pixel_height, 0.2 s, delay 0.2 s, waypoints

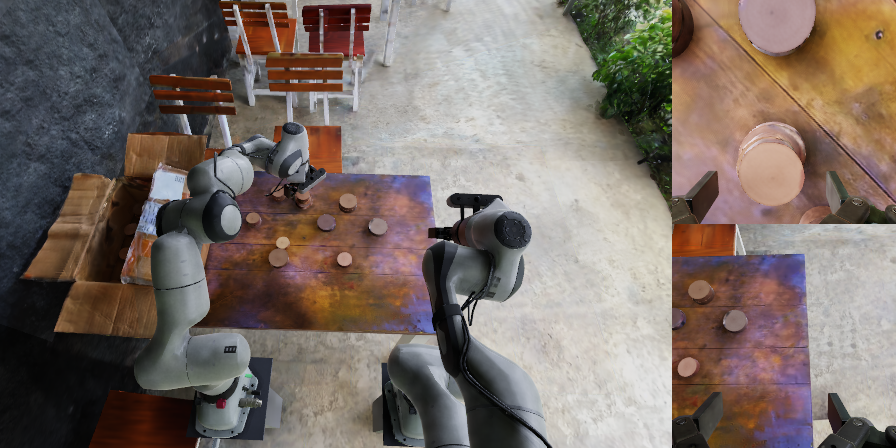R 329 892 487, 2 89 46, 100 -1 -4, 88. L -118 1217 846, 0 100 -3, -71 -2 -70, 88. Camera 1277, 1 86 50, 100 -1 0

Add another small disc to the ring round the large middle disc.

R452235385500500500501 L303195056503498501499
